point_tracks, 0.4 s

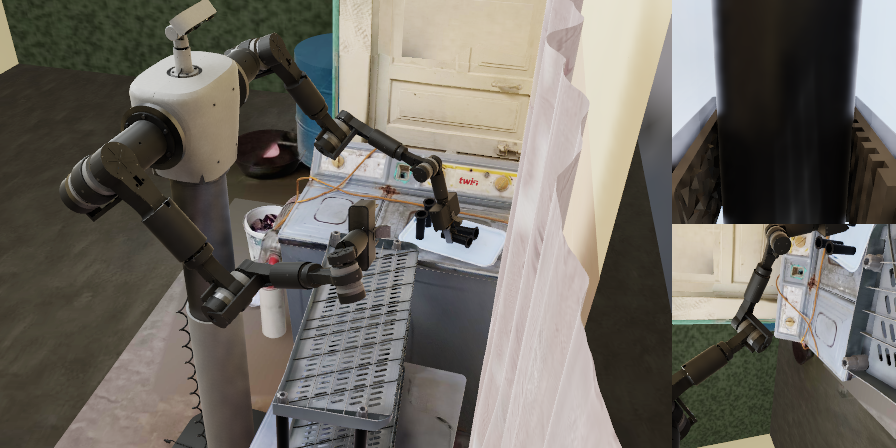R 87 0 1651, 27 -23 93, 1 97 24, 80. L 403 46 2429, 27 88 39, -53 48 -70, 31. Camera 1715, 0 -83 -56
0: (360.7, 236.4, 1.539)
1: (372.7, 203.2, 1.639)
2: (372.8, 244.1, 1.663)
10: (444.2, 206.8, 2.381)
11: (448.3, 240.9, 2.411)
12: (454.4, 233.7, 2.446)

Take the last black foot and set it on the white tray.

0: (360.6, 236.9, 1.542)
1: (372.5, 203.8, 1.642)
2: (372.5, 244.6, 1.666)
10: (444.0, 209.8, 2.388)
11: (450.1, 241.4, 2.429)
12: (452.5, 238.6, 2.443)
